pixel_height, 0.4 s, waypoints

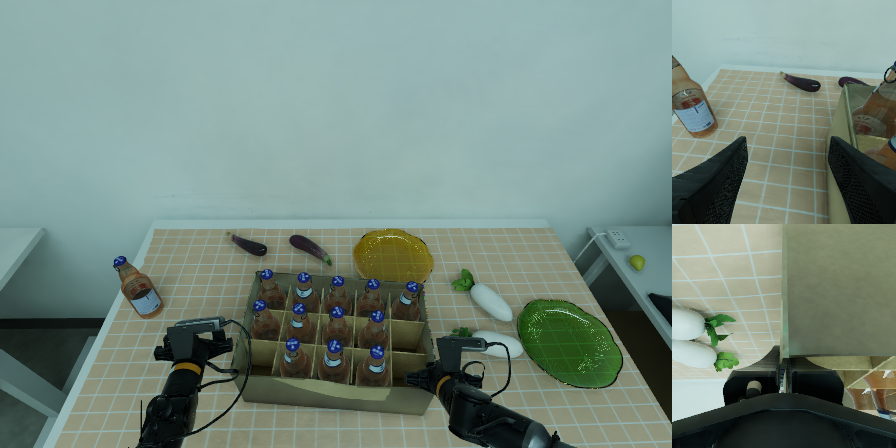R 216 757 323, 3 77 63, -100 0 5, 4. L -279 701 389, -13 38 92, 99 0 14, 64. Camera 905, 1 71 71, 100 -1 0

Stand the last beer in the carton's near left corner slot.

R434368148500500500496 L145288202501464501501
